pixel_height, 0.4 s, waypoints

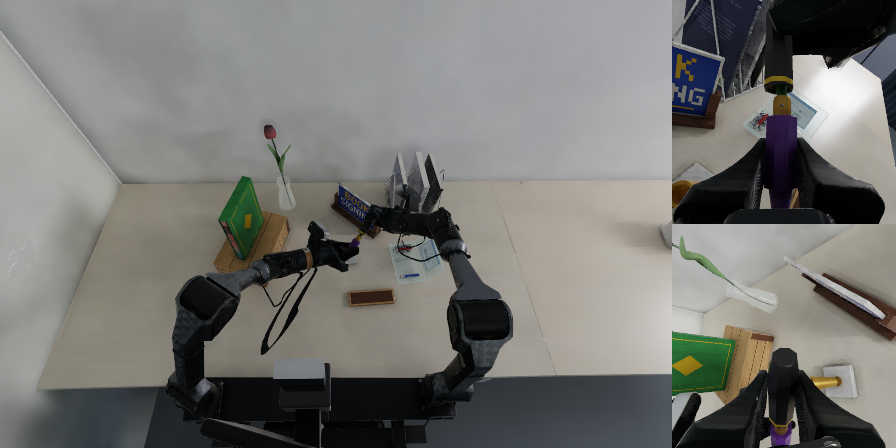R 114 822 531, -63 61 48, 69 72 1, 22. L 55 881 465, 88 30 37, 47 -45 -76, 22. Camera 1043, 1 85 53, 100 -1 0

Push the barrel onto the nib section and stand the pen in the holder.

R373220221502502499478 L352249162500500500478
